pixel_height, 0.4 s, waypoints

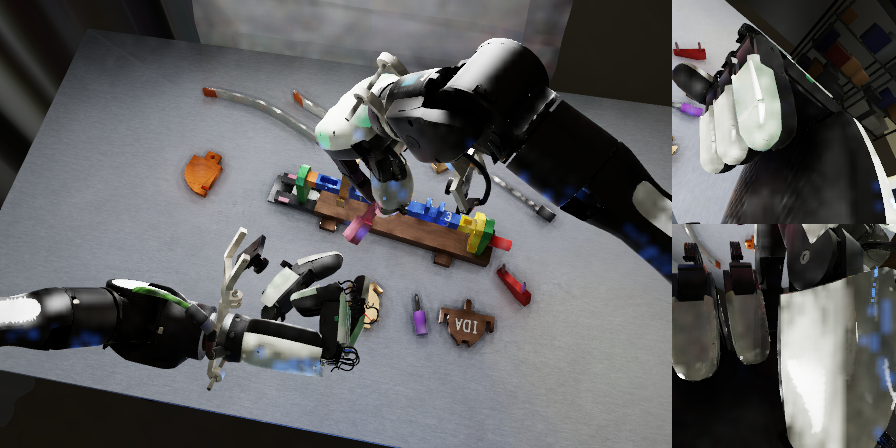R 48 533 259, -18 85 -50, 48 -36 -80, 5, tips 39 88 65, 42 60 72, 24 77 -1, 40 74 -13, 55 71 -26. L 15 584 194, 59 42 69, 78 -8 -62, 22, tips 20 -96 82, 22 -51 86, 15 -74 14, 32 -73 3, 49 -72 -7. Camera 750, 0 92 40, 100 0 0

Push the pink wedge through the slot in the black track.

R388178196492530474495t500500500i500500500r500500500 L328250182465463493519t499496501i500503501r500500500
